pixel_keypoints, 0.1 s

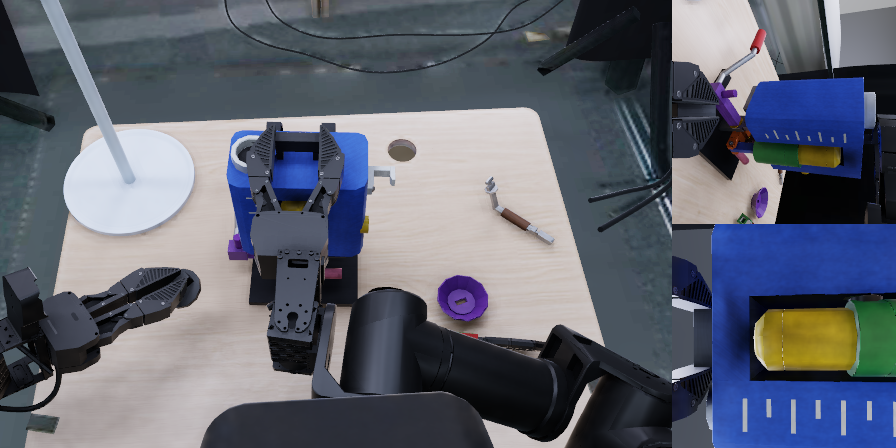R -45 -102 794, 2 -86 52, -100 -2 0, 52. L -215 79 894, 75 -36 56, 63 65 -42, 12. Camera 906, 0 -54 -84

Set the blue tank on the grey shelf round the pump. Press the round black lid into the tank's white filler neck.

R455511503474382505448381505 L254648500344596503335581497
